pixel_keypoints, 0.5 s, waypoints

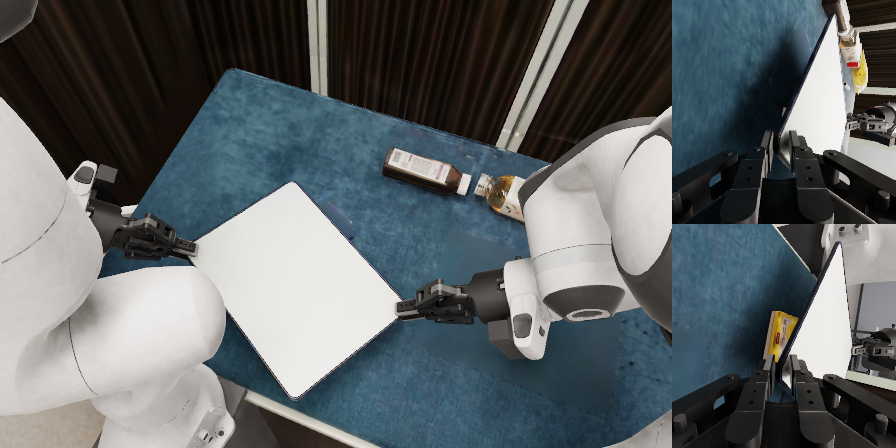R 112 130 837, -85 22 48, -53 -44 -72, 14. L -243 41 883, 85 29 43, 52 -40 -76, 15. Camera 874, 0 -49 -87

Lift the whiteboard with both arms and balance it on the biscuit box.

R666645517591664510586657521 L292541517368569525364575511
